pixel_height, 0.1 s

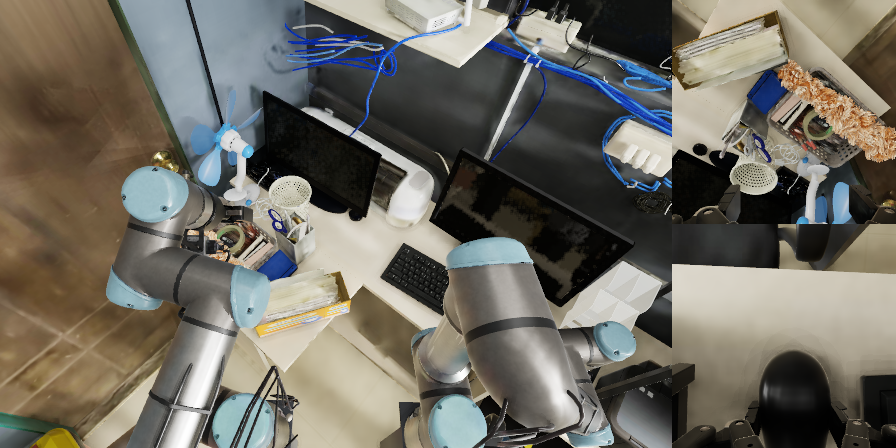R 599 1057 260, 5 100 7, -79 0 61, 58. L -230 662 468, 2 87 49, -100 1 1, 88. Camera 1086, 2 82 57, 100 -2 0

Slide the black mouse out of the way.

R547368026500500500461
